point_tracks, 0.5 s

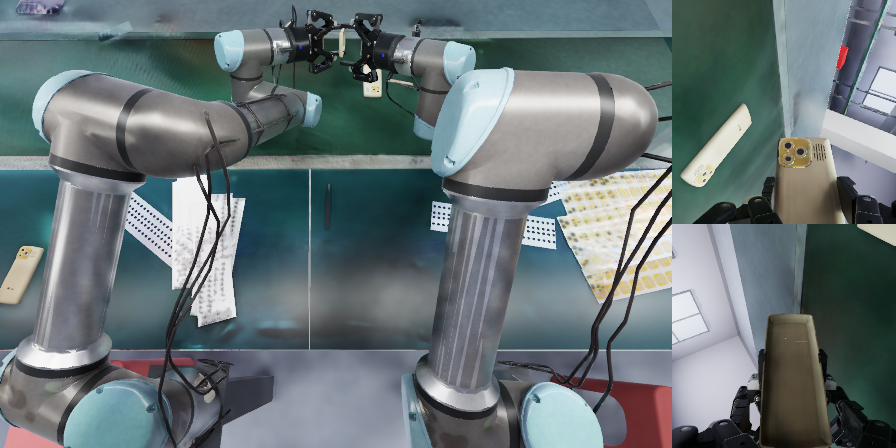R 20 -440 832, -74 -41 53, -1 80 60, 77. L 13 -475 876, 80 -35 48, 2 -80 -60, 54. Camera 769, -1 -39 -92
0: (383.9, 51.6, 0.768)
1: (344.5, 21.8, 0.803)
2: (343.4, 66.0, 0.861)
10: (301.3, 44.3, 0.818)
11: (341.3, 23.6, 0.854)
12: (340.5, 55.9, 0.899)

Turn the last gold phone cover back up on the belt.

0: (395.0, 51.4, 0.766)
1: (355.3, 19.0, 0.798)
2: (353.2, 68.2, 0.862)
10: (292.9, 44.5, 0.821)
11: (332.8, 34.9, 0.873)
12: (331.7, 49.6, 0.894)
